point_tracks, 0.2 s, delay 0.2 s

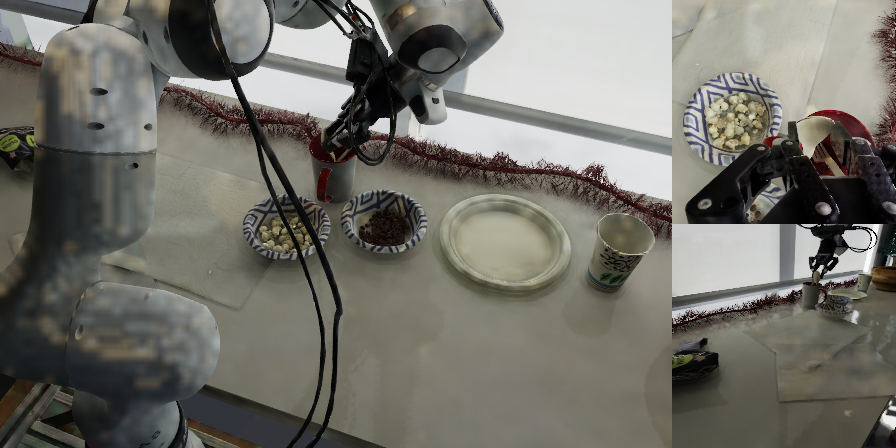R -8 -148 1177, -67 47 57, 9 -71 70, 35. Camera 912, 0 -68 -73
0: (380.8, 98.0, 1.108)
1: (329.9, 148.1, 1.158)
2: (332.9, 128.4, 1.196)

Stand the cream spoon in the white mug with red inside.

0: (383.7, 99.6, 1.116)
1: (334.3, 142.5, 1.180)
2: (335.4, 135.1, 1.193)
